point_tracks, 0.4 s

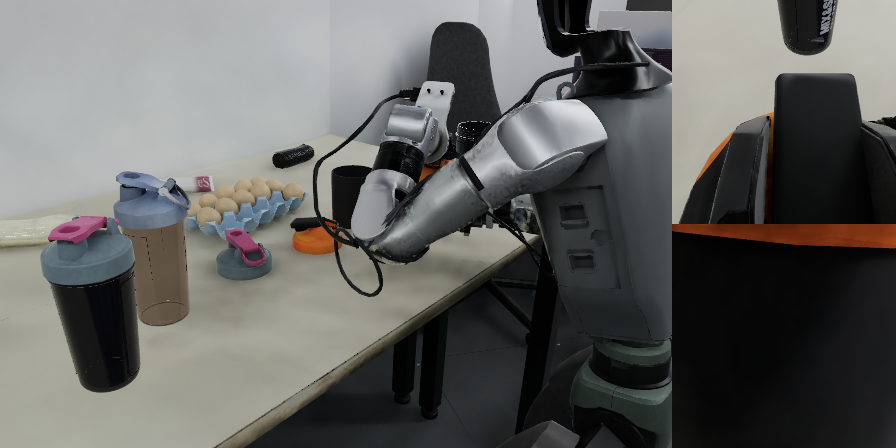R 158 -37 968, -93 -14 33, 34 -61 71, 78. L 169 -123 920, 36 -2 93, 91 20 -35, 29. Camera 411, 0 -93 -37
0: (502.4, 211.3, 0.928)
1: (422.6, 219.9, 0.933)
2: (435.9, 185.9, 1.003)
10: (424.4, 139.3, 0.809)
11: (455.7, 150.3, 0.912)
12: (425.8, 145.6, 0.929)

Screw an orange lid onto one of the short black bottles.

0: (503.4, 211.1, 0.945)
1: (429.4, 214.4, 0.940)
2: (431.1, 194.2, 0.984)
10: (427.7, 148.2, 0.810)
11: (453.9, 156.4, 0.915)
12: (442.5, 152.4, 0.923)
